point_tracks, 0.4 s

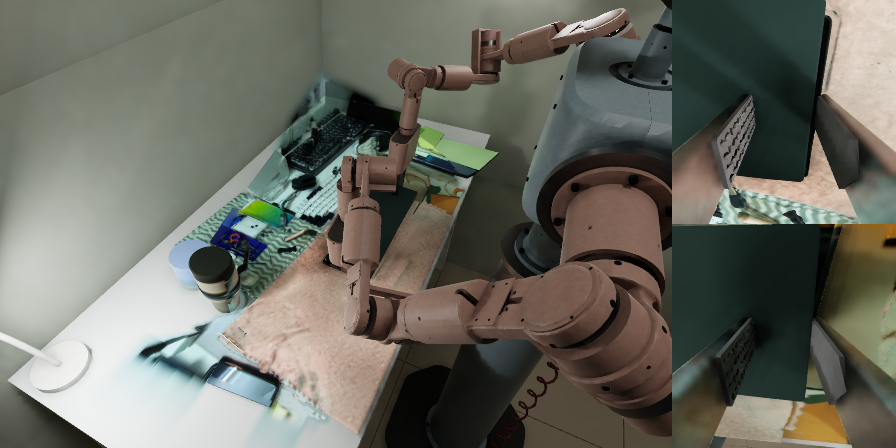R 184 -112 1254, -6 77 63, 44 -55 71, 39. L 36 95 1048, 4 61 79, -43 73 -53, 42. Camera 822, 0 -72 -69
0: (402.7, 152.1, 1.178)
1: (393.2, 191.8, 1.233)
2: (399.6, 182.3, 1.275)
10: (349.4, 233.4, 0.953)
11: (345.0, 270.9, 1.031)
12: (355.2, 251.9, 1.065)

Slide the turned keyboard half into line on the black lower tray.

0: (402.2, 151.9, 1.180)
1: (392.4, 191.5, 1.235)
2: (398.7, 182.2, 1.277)
10: (349.3, 233.1, 0.954)
11: (345.4, 269.9, 1.034)
12: (355.3, 251.5, 1.065)
